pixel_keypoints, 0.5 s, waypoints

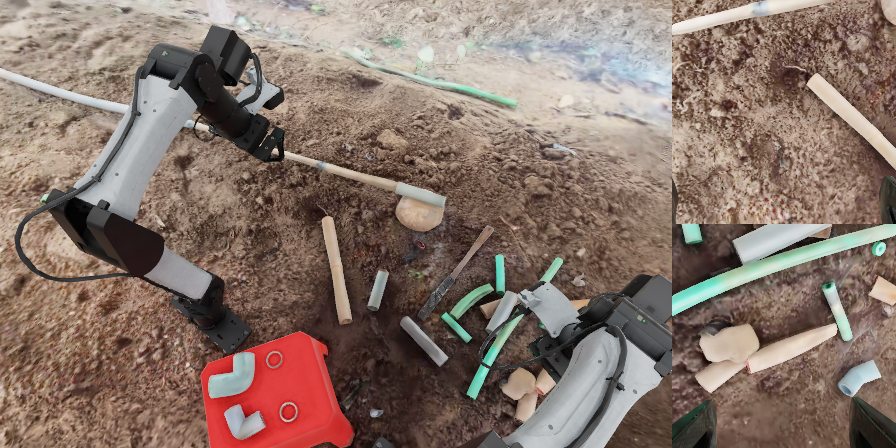R 374 204 628, 20 31 93, 82 -57 1, 67. L -150 -157 739, 28 24 93, 81 47 -36, 98. Camera 1186, 0 -57 -82

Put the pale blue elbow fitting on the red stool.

R830693589766691589821695554 L392336500447400500404365500
